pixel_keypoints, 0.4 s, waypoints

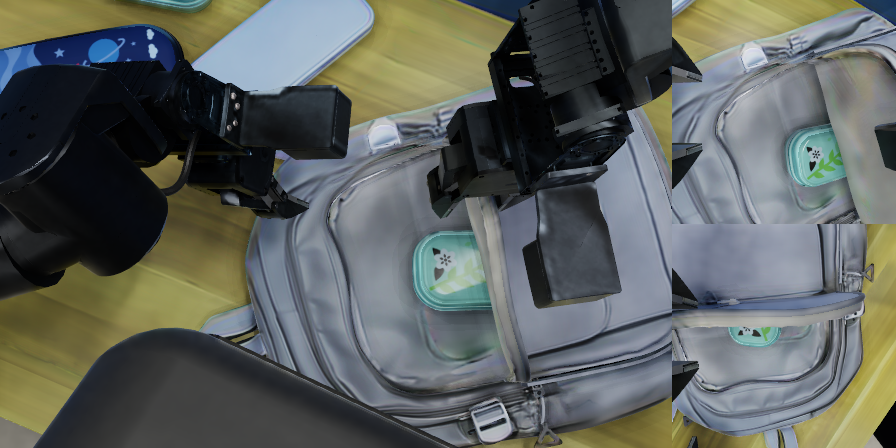R 112 -24 719, -15 31 94, -98 9 -19, 41. L -39 -45 795, 47 21 86, -13 98 -16, 47. Camera 914, 0 -16 -99

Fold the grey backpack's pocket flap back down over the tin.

R625429498632477503549492506 L373321501447432502456334501
